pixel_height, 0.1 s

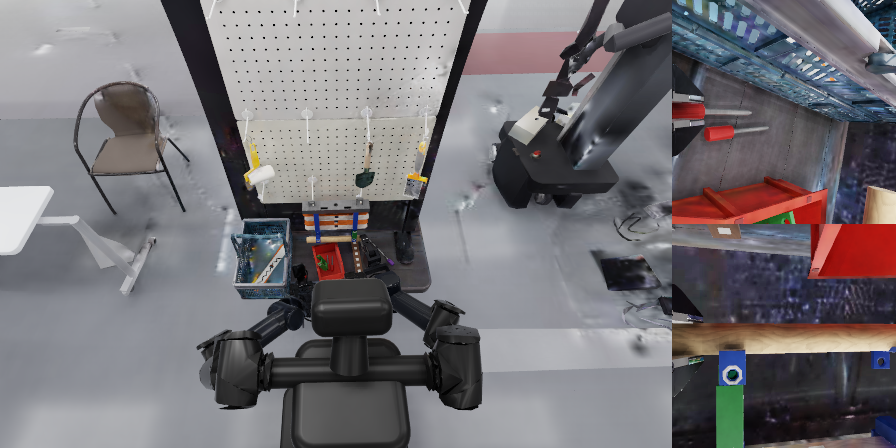R 101 1215 758, -31 1 95, 0 -100 1, 24. L -154 1304 608, -22 68 70, 95 -1 30, 12. Camera 1342, -1 82 57, 100 1 0

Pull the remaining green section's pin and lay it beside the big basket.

R364240127500500500476 L302284031500500500488
